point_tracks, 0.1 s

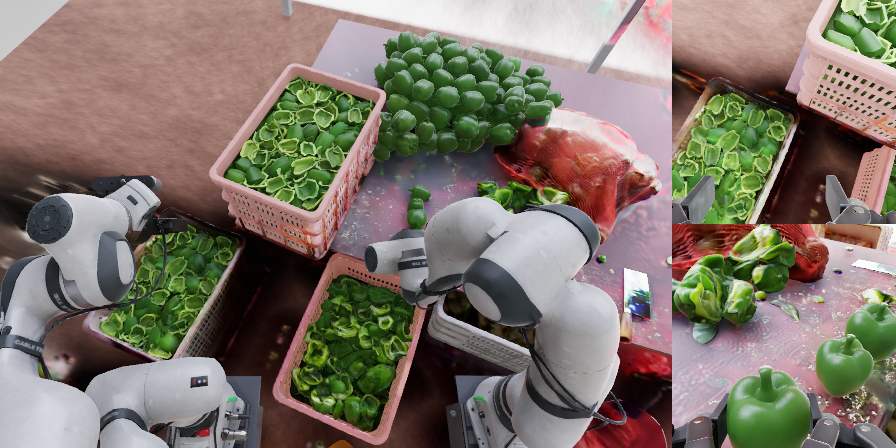R 369 92 1213, 81 1 59, 34 81 -48, 60. L -395 9 908, 3 4 100, 100 -3 -3, 89. Camera 1186, -1 -48 -88
0: (430.3, 255.6, 1.142)
1: (450.2, 243.1, 1.232)
2: (463.0, 265.2, 1.194)
10: (135.6, 226.2, 0.788)
11: (186.9, 227.1, 0.907)
12: (140.1, 228.6, 0.910)

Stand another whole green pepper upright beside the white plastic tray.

0: (429.1, 253.9, 1.170)
1: (460.1, 251.5, 1.224)
2: (463.3, 263.6, 1.204)
